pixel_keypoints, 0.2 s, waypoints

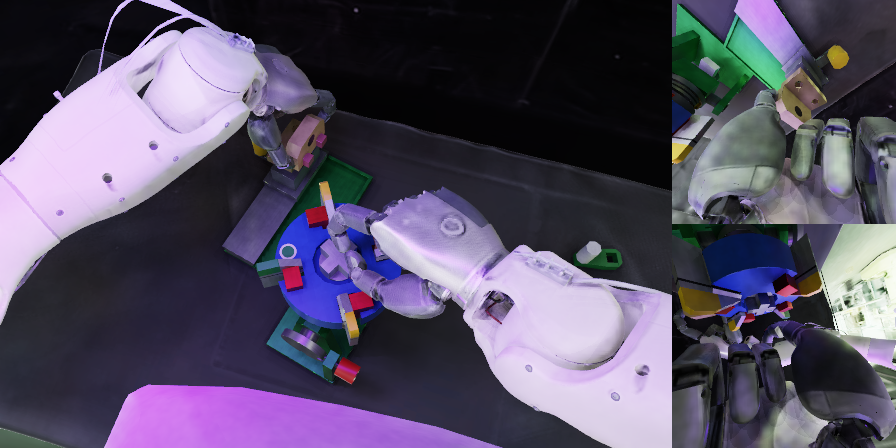R 5 31 579, -65 16 74, 14 99 -9, 0, tips -35 -93 188, -35 -95 192, -21 -75 99, -2 -79 92, 15 -87 82. L -54 -118 769, -1 41 91, 48 -80 36, 70, tips -57 59 200, -57 143 201, -20 75 102, 0 77 96, 19 83 84. Camera 796, 0 -40 -92

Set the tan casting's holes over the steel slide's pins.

R596520500503531500506560500t500500500i500500500l500500500 L455291504477340502444409505t500500500i500500500m500500500r500500500
